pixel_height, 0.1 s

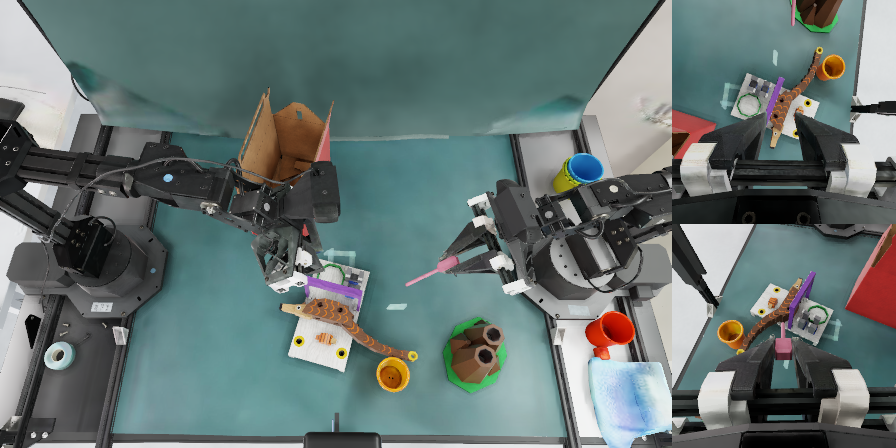R 177 659 238, -80 57 -20, -24 0 97, 15. L -35 634 238, 52 85 -9, 8 -15 -99, 29. Camera 906, -1 91 42, 100 1 0

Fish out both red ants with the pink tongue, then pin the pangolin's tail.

R474268247504493486485 L319264268500504496501
